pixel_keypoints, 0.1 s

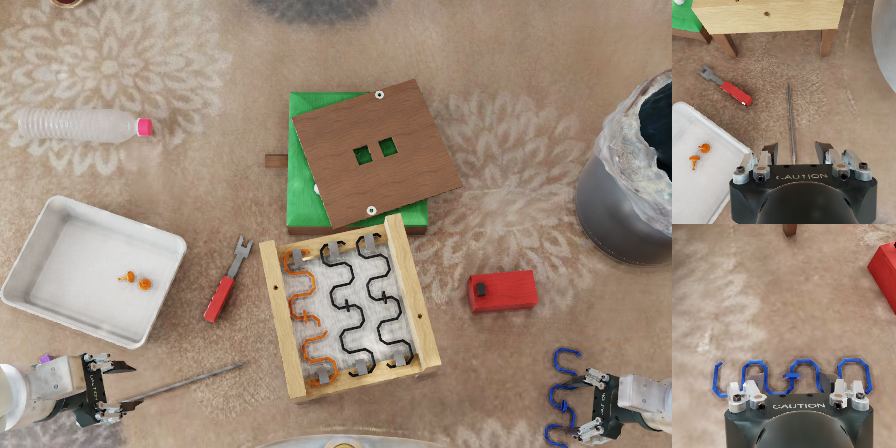R 366 294 1198, -41 22 88, 22 -92 33, 68. L -291 234 1070, 37 16 91, 28 92 -27, 47. Camera 1238, 0 -34 -94

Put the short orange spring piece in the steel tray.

R781771500724805503728741498 L282721469340758471331684474
